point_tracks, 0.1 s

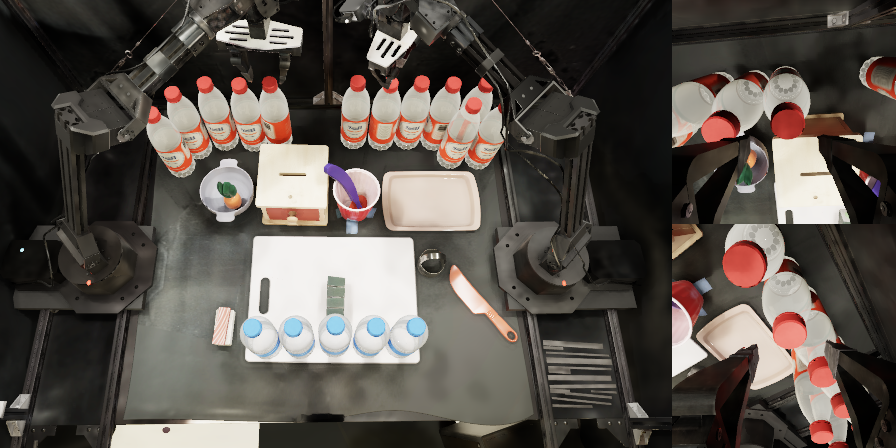R 113 -297 945, -1 37 93, 51 -80 32, 52. L -139 -290 940, -1 37 93, 100 7 -2, 51. Camera 1020, 1 -37 -93
0: (401.0, 28.3, 0.833)
1: (384.3, 86.6, 0.933)
2: (401.5, 61.3, 0.956)
10: (257.0, 31.8, 0.828)
11: (283.7, 78.3, 0.939)
12: (247.6, 75.8, 0.941)

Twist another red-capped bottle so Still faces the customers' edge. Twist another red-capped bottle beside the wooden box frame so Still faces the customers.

0: (400.4, 31.1, 0.839)
1: (383.9, 88.7, 0.939)
2: (401.0, 63.5, 0.962)
10: (257.7, 33.9, 0.834)
11: (284.5, 79.7, 0.945)
12: (248.3, 77.3, 0.946)
